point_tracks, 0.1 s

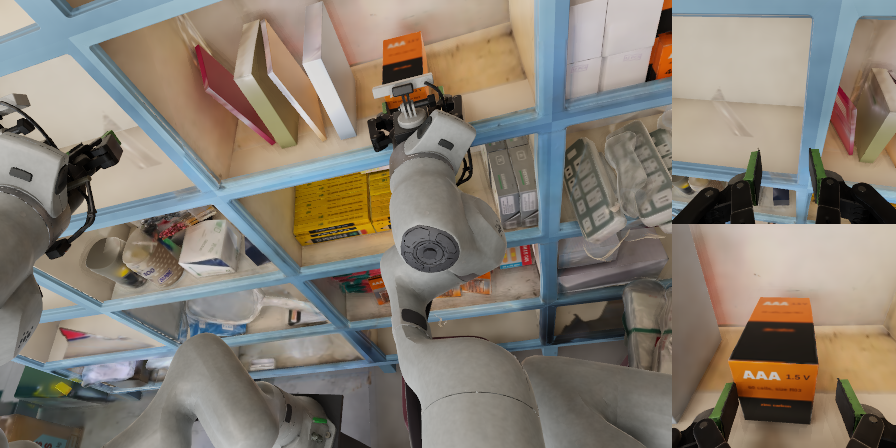R 129 -209 814, 5 -71 70, 94 -20 -27, 87. L -340 -111 691, 1 -53 85, 93 -31 -20, 46. Camera 1006, -33 -51 -79
0: (417.8, 141.0, 0.729)
1: (382.0, 107.3, 0.828)
2: (445.3, 89.7, 0.799)
10: (53.6, 184.9, 0.589)
11: (115.5, 137.9, 0.684)
12: (76.8, 153.6, 0.697)

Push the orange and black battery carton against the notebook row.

0: (413.5, 134.2, 0.735)
1: (388.8, 98.0, 0.828)
2: (428.3, 86.8, 0.810)
10: (53.9, 185.1, 0.589)
11: (115.2, 138.1, 0.684)
12: (77.1, 153.7, 0.697)
